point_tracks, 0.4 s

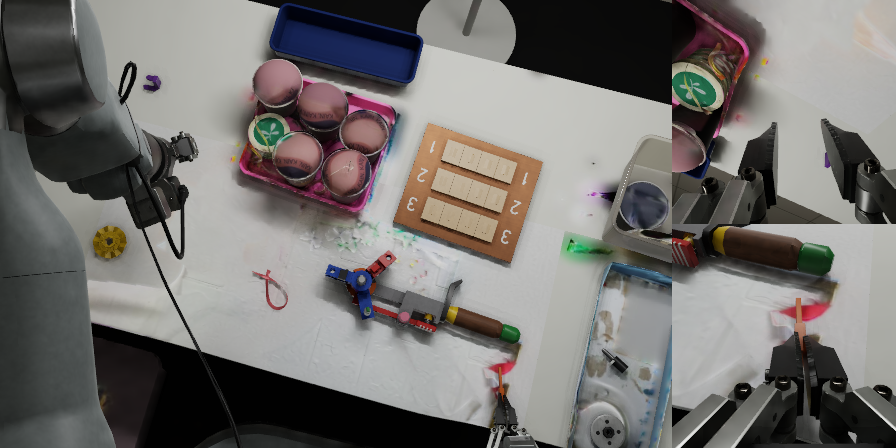R 255 269 1268, 0 -71 70, 100 -1 -1, 6. L -228 -107 1229, 11 -14 98, -94 30 15, 28. Camera 1317, 0 -22 -97
0: (513.6, 470.9, 1.183)
1: (493.6, 399.0, 1.268)
2: (510.6, 398.9, 1.268)
10: (156.6, 156.3, 1.111)
11: (167.9, 157.0, 1.232)
12: (197.4, 146.7, 1.225)

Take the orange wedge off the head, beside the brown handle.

0: (513.8, 472.1, 1.183)
1: (495.5, 400.3, 1.269)
2: (508.5, 400.2, 1.268)
10: (123.1, 110.3, 1.177)
11: (135.5, 101.4, 1.295)
12: (165.1, 103.0, 1.291)
